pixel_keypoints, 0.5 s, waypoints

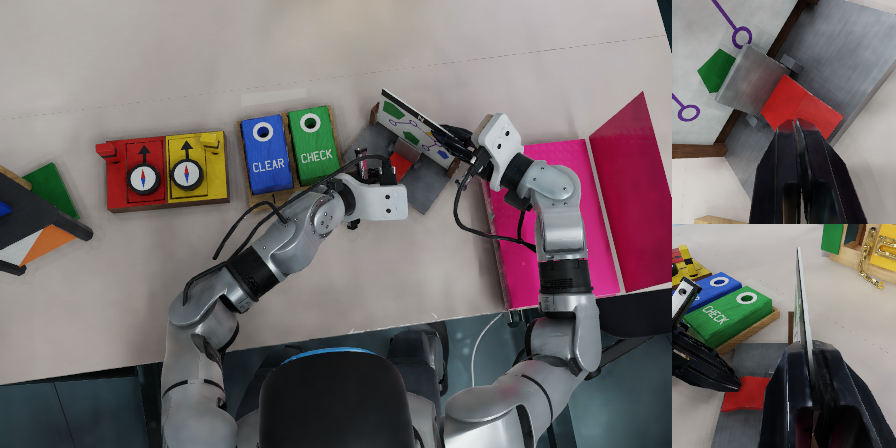R 139 -123 857, -78 -50 38, 60 -78 18, 3. L 77 -72 930, 63 -37 68, 10 91 40, 0. Camera 921, 0 -23 -97

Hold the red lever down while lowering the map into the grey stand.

R677433516596380516604365515 L501478512550452515550432516
